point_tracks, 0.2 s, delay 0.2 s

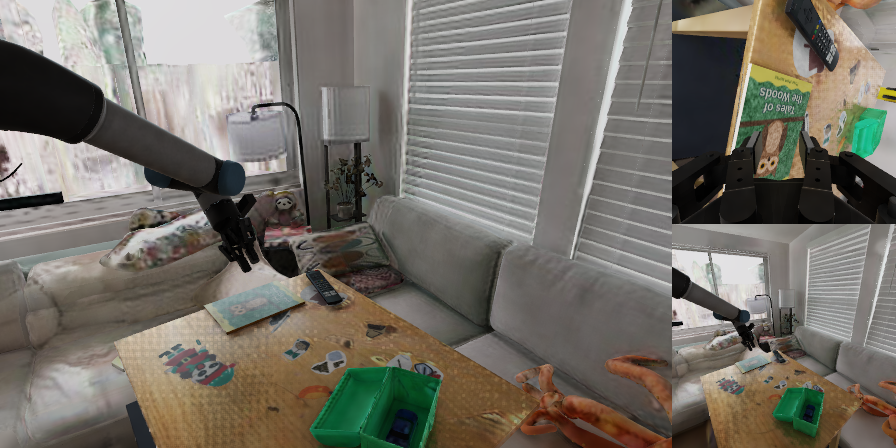R -207 87 949, 52 82 -25, 57 -55 -61, 34. Camera 488, -2 -94 -35
0: (225.8, 219.6, 0.979)
1: (243.7, 266.4, 0.966)
2: (253.7, 255.1, 0.933)

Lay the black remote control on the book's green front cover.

0: (264.4, 210.8, 0.926)
1: (270.9, 263.0, 0.948)
2: (298.3, 252.9, 0.934)
